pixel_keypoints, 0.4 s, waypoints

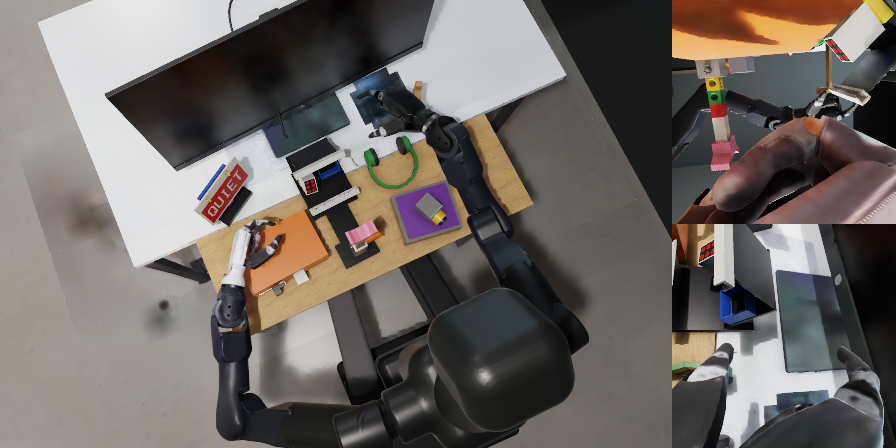R 74 -261 1355, -73 18 67, -33 -94 -11, 83, tips 18 71 174, 19 167 186, 0 92 117, -19 97 120, -36 104 117. L -140 15 1307, 87 -44 21, -47 -88 10, 23, tips -3 96 163, -2 140 175, 10 97 113, 24 100 112, 41 104 109. Camera 1456, 0 -20 -98

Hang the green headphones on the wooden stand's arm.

R594309486559380450539319465t500500500i500500500m500500500 L440504494484477518488508522t500501500i500499500l500500500
